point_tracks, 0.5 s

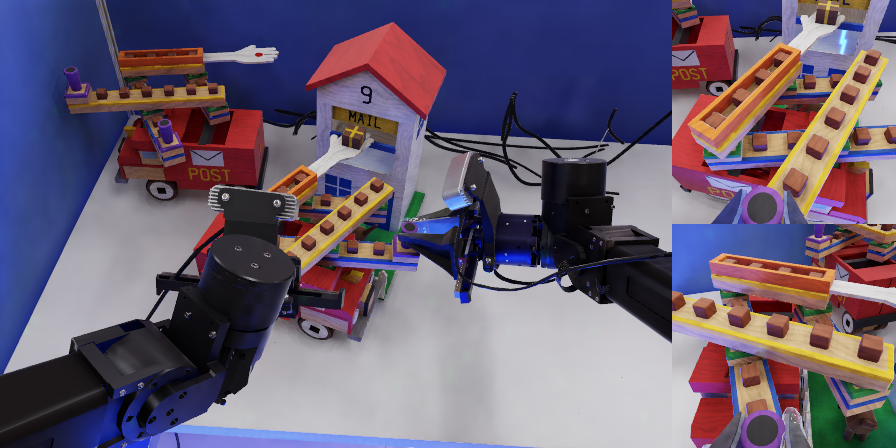R 89 10 687, -92 -6 38, 31 -68 66, 18. L -72 36 612, 10 -36 93, 99 11 -6, 18. Camera 701, 3 -68 -73
0: (519.3, 239.4, 0.641)
1: (408.5, 244.2, 0.674)
2: (416.0, 221.5, 0.699)
10: (237.5, 317.9, 0.501)
11: (284.7, 261.1, 0.611)
12: (248.3, 256.8, 0.613)

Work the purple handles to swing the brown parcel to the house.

0: (511.1, 281.2, 0.602)
1: (398.9, 264.8, 0.653)
2: (412.6, 244.7, 0.674)
10: (226.1, 312.7, 0.504)
11: (280.6, 258.6, 0.612)
12: (247.7, 252.8, 0.616)
